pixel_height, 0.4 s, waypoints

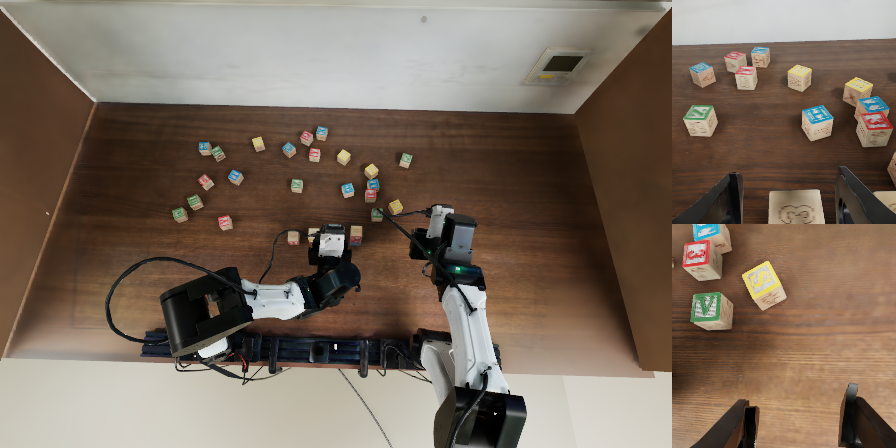R 214 815 285, -13 76 64, 98 17 -1, 43. L -13 811 297, 3 25 97, 100 1 -3, 44. Camera 933, 0 93 36, 100 0 0

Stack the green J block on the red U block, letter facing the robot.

R422234119500500500501 L317219159495494490500
